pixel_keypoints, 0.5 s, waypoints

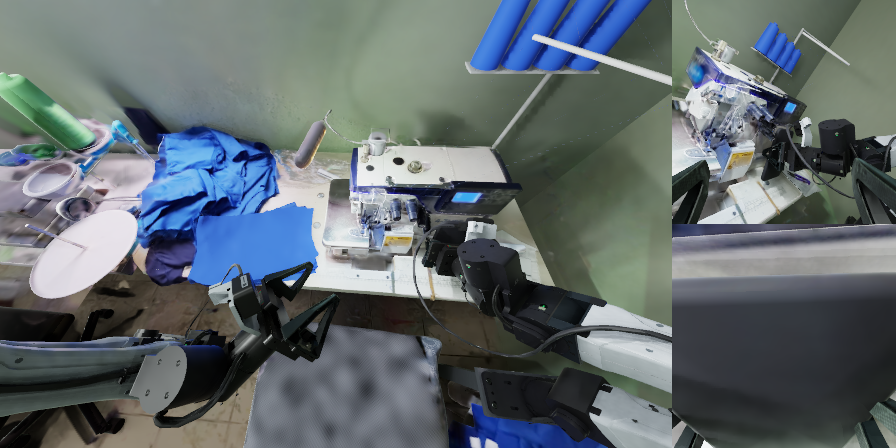R 276 49 497, 7 -42 90, 100 9 -4, 92. L -32 94 318, 72 -68 17, 47 29 -83, 97. Camera 566, -4 -51 -86

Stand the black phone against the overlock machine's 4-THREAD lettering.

R633576532591528530632533517 L421676500498626493467562506
